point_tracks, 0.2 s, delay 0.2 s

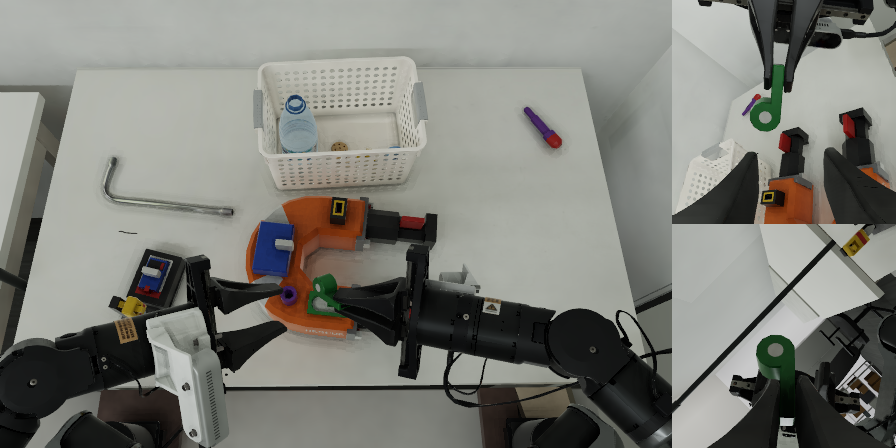R 13 81 555, -94 -12 31, 0 93 36, 7. L -69 90 559, 86 -18 47, 5 96 28, 35. Camera 856, 1 -39 -92
0: (466.4, 322.5, 0.518)
1: (348.9, 290.4, 0.550)
2: (348.6, 313.5, 0.560)
10: (152.3, 343.3, 0.503)
11: (271.9, 334.1, 0.567)
12: (267.5, 286.0, 0.552)

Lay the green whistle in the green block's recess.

0: (449.3, 317.5, 0.532)
1: (334.1, 299.1, 0.566)
2: (335.2, 316.3, 0.571)
10: (152.1, 343.4, 0.502)
11: (271.8, 335.0, 0.567)
12: (267.5, 285.8, 0.551)
